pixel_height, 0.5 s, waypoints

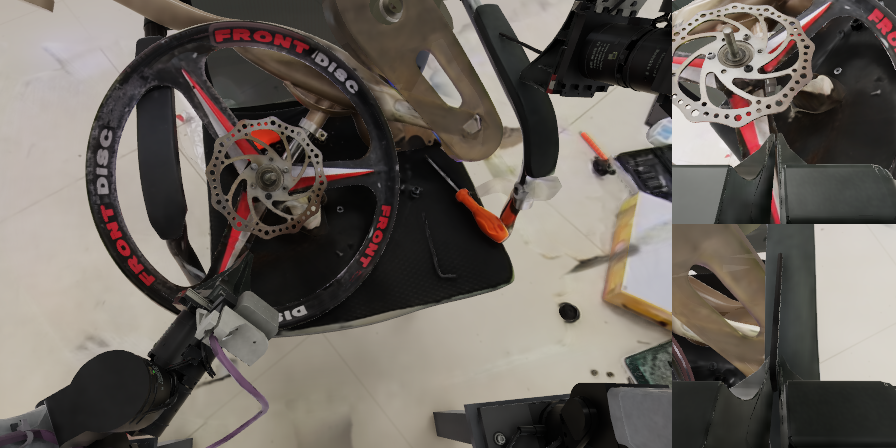R 276 368 403, -28 53 80, 96 21 20, 3. L -89 458 163, 50 5 86, 73 52 -45, 2. Camera 1044, 4 90 42, 100 -5 0

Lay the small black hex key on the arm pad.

R530070678499500500515 L246260587500500500499
